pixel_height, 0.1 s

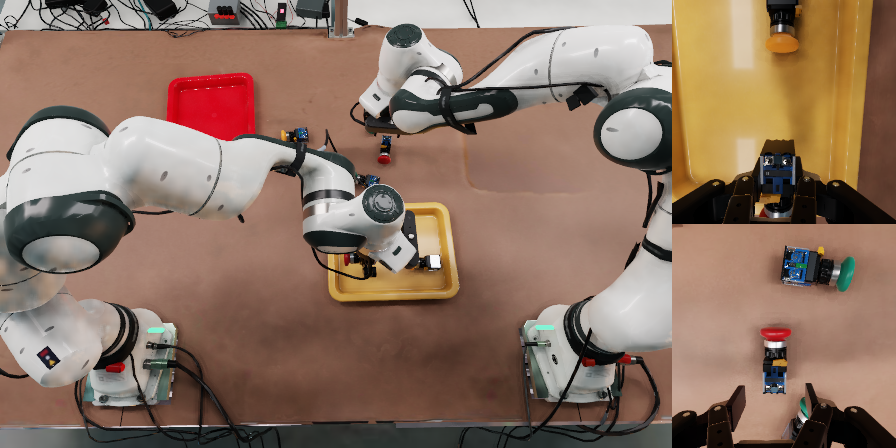R 138 956 631, 1 100 1, -100 1 10, 61. L 68 948 267, -1 100 0, 3 0 -100, 31. Camera 1032, -1 94 35, 100 1 0

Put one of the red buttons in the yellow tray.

R387133076499500501501 L364258082500500500469
